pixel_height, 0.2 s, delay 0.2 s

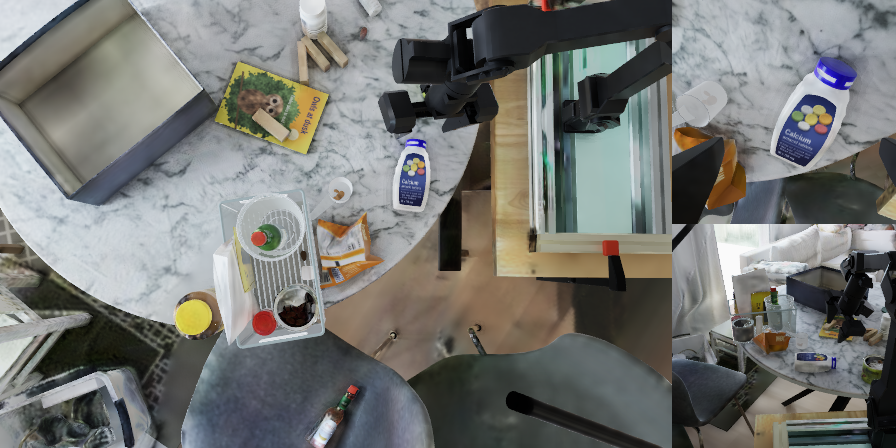R 145 803 220, -21 94 -26, 94 26 19, 86. Camera 944, 0 100 8, 100 0 0

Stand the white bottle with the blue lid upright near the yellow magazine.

R420152088486535468500
